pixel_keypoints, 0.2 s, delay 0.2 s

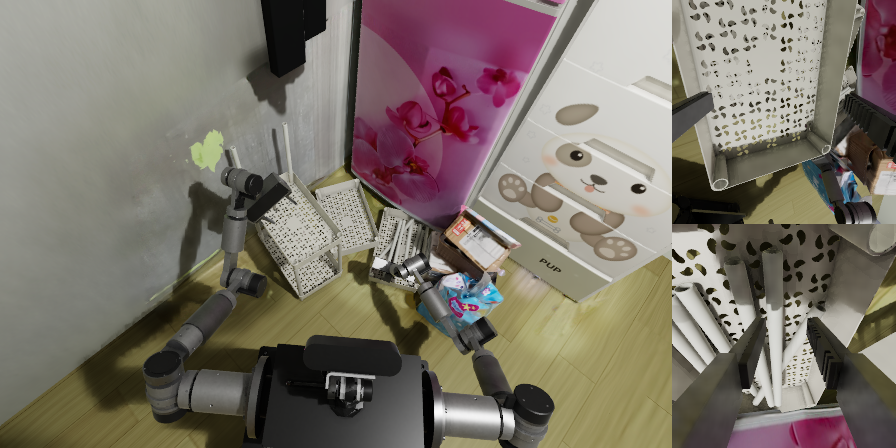R 207 173 1545, -3 6 100, -94 -34 -1, 29. L -175 -40 1263, 32 27 91, 75 -65 -8, 91. Camera 1486, 3 -52 -86

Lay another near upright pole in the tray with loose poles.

R564561434568565439546552439 L430465500461465500434499500
